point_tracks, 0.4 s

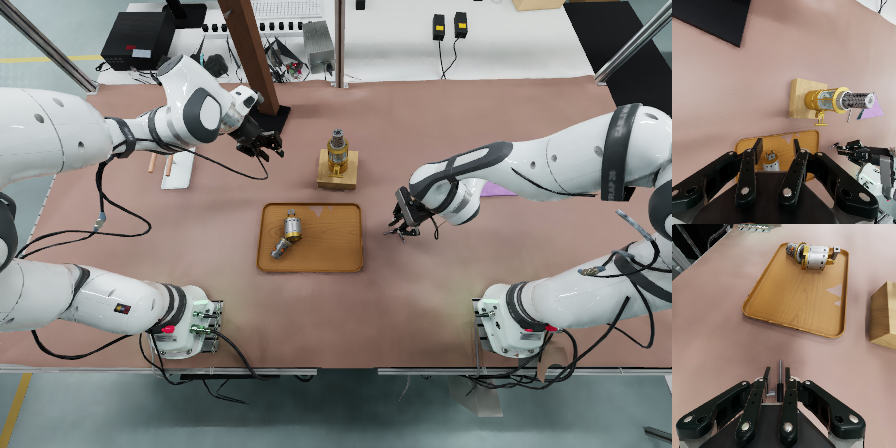R 205 13 939, -46 44 77, -30 -89 34, 24. L -196 -216 843, 42 32 85, 91 -16 -38, 52. Camera 935, -1 -35 -94
0: (417.7, 211.4, 0.847)
1: (396.3, 233.3, 0.932)
2: (391.7, 222.1, 0.947)
10: (247.7, 133.0, 0.740)
11: (283.6, 153.0, 0.829)
12: (265.0, 158.9, 0.856)

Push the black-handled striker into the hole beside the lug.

0: (423.0, 209.6, 0.842)
1: (400.8, 232.0, 0.925)
2: (396.2, 220.9, 0.941)
10: (247.7, 133.0, 0.740)
11: (283.6, 153.0, 0.829)
12: (265.1, 158.9, 0.857)
